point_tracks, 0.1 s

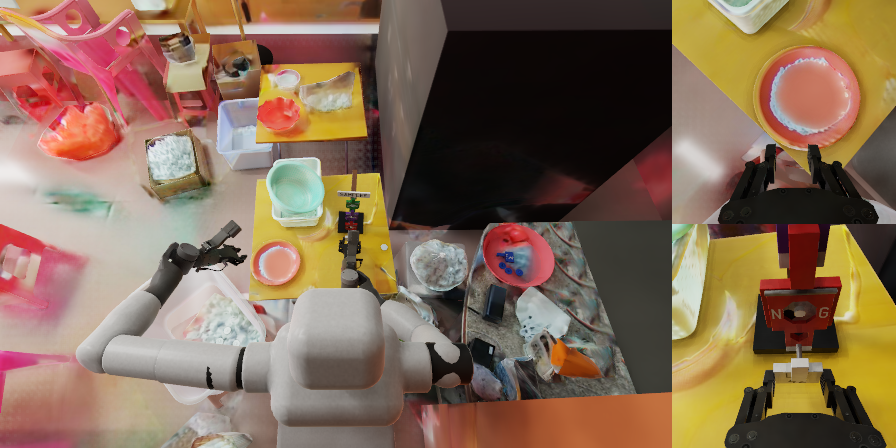R 58 68 1485, 5 -54 84, 100 6 -2, 43. L -342 107 1303, 41 1 91, 71 62 -32, 30. Camera 1414, 0 -46 -89
0: (349.5, 258.5, 1.384)
1: (342.4, 240.0, 1.486)
2: (357.7, 240.9, 1.485)
10: (217.7, 255.9, 1.194)
11: (245.5, 258.2, 1.295)
12: (236.8, 249.1, 1.311)

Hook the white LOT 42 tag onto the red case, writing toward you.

0: (349.7, 256.8, 1.387)
1: (343.9, 238.4, 1.488)
2: (356.7, 239.2, 1.487)
10: (217.6, 255.9, 1.194)
11: (245.4, 258.1, 1.295)
12: (236.8, 249.2, 1.312)
